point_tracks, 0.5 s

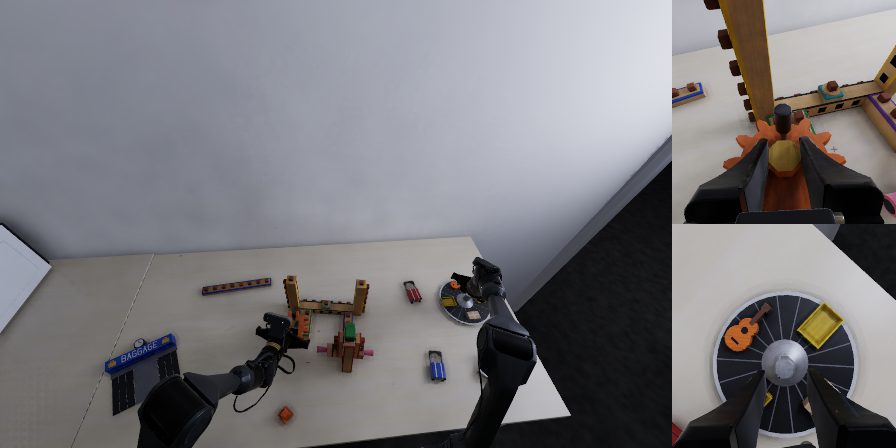R 480 245 1010, 20 43 88, 78 47 -42, 34. L -142 318 903, 21 -22 95, 97 20 -17, 28. Camera 971, 2 -69 -72
0: (479.0, 284.5, 0.904)
1: (463.7, 288.5, 1.021)
2: (478.5, 297.3, 0.998)
10: (275.6, 347.5, 0.789)
11: (298.4, 325.7, 0.899)
12: (284.3, 321.9, 0.908)

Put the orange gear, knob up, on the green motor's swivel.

0: (479.1, 284.5, 0.904)
1: (463.7, 288.5, 1.021)
2: (478.5, 297.3, 0.998)
10: (278.1, 347.4, 0.795)
11: (299.0, 324.1, 0.905)
12: (289.0, 321.3, 0.911)
